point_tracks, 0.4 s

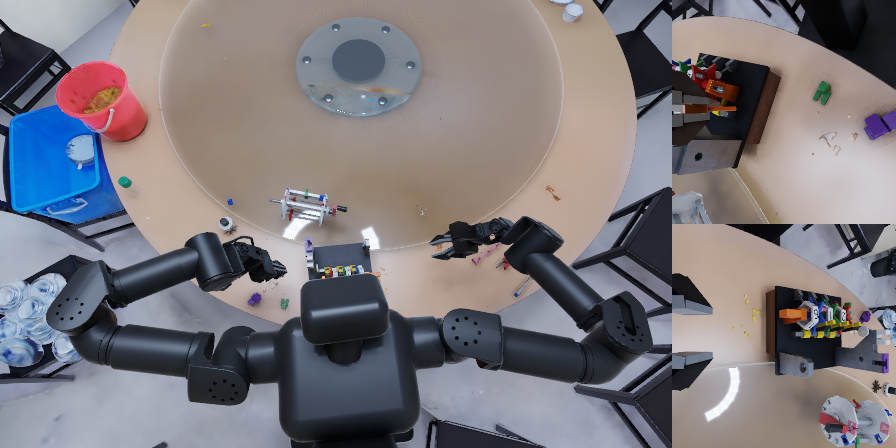R 310 79 1066, -63 31 71, -9 -94 33, 33. L -169 144 1055, 47 27 84, -37 -80 47, 8. Camera 1258, -2 -33 -94
0: (471.4, 238.6, 0.980)
1: (437.8, 257.8, 1.057)
2: (434.6, 241.4, 1.074)
10: (254.5, 264.3, 0.954)
11: (279.5, 267.0, 1.061)
12: (282.2, 274.8, 1.048)

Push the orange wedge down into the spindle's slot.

0: (471.3, 238.6, 0.980)
1: (437.8, 258.0, 1.057)
2: (434.5, 241.2, 1.074)
10: (266.8, 270.7, 0.973)
11: (297.9, 270.9, 1.064)
12: (299.0, 277.0, 1.055)
